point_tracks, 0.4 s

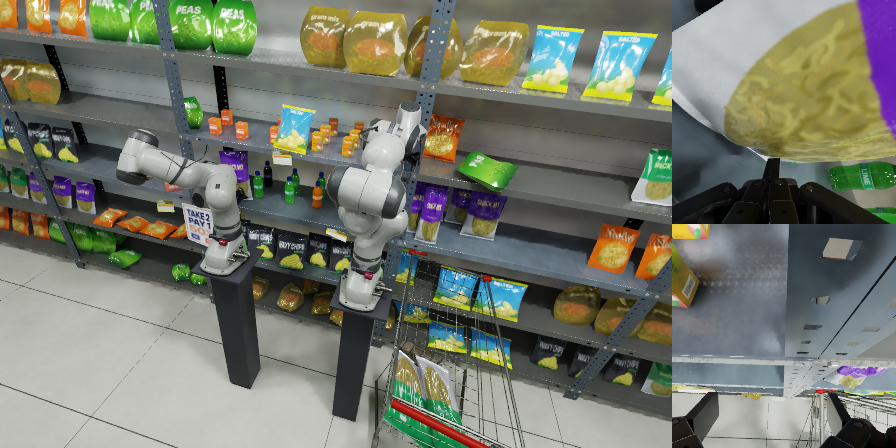R 284 -248 1514, 8 46 88, 97 18 -18, 88. L -512 -152 1949, 40 -13 91, 51 -79 -34, 0. Camera 1415, 6 -83 -56
0: (403.3, 149.4, 1.409)
1: (388.6, 165.6, 1.524)
2: (413.3, 169.2, 1.505)
10: (230.7, 198.4, 1.840)
11: (245.8, 195.6, 1.945)
12: (244.3, 198.5, 1.952)

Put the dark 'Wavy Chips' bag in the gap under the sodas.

10: (234.5, 196.3, 1.861)
11: (246.6, 192.9, 1.972)
12: (245.1, 195.9, 1.978)
